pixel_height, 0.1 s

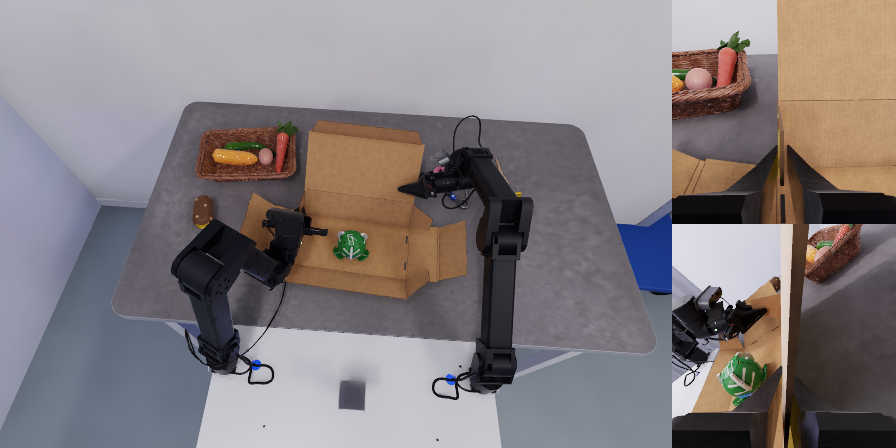R 195 854 612, -97 25 -2, 14 61 78, 3. L -80 892 563, 17 32 93, 98 0 -17, 7. Camera 957, 1 86 50, 100 -2 0

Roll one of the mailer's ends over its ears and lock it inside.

R401186108506500503497 L300209068501499500515
